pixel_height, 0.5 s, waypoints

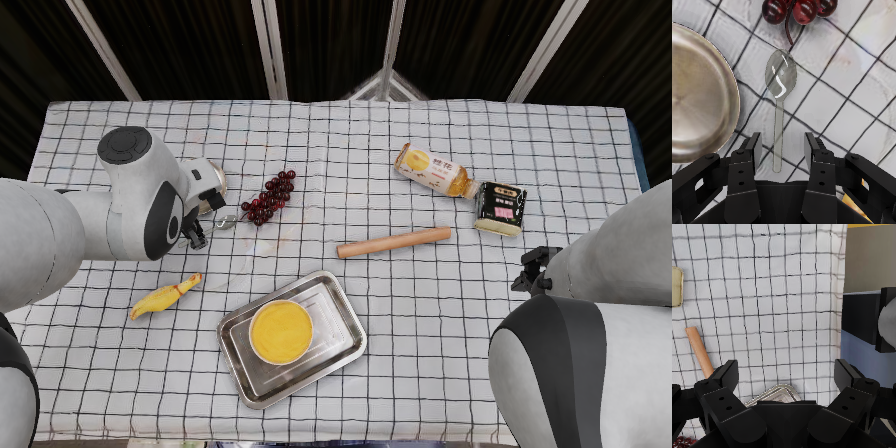R 245 549 83, 1 100 -4, -7 -4 -100, 85. L -271 816 305, 0 100 0, 52 0 -86, 39. Camera 857, 1 93 37, 100 -1 0

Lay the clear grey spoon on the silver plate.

L199232017500502499499
